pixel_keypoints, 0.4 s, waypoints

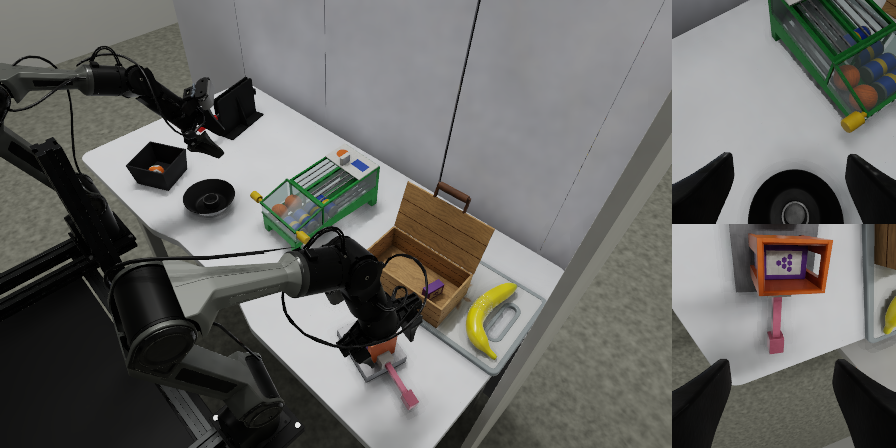R 85 199 759, 26 67 70, 85 -51 17, 70. L -272 -192 1069, 63 47 62, 14 72 -68, 80. Camera 836, 0 -69 -73

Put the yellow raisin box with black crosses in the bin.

R517592550503666555548622559 L339328500382398498384356502
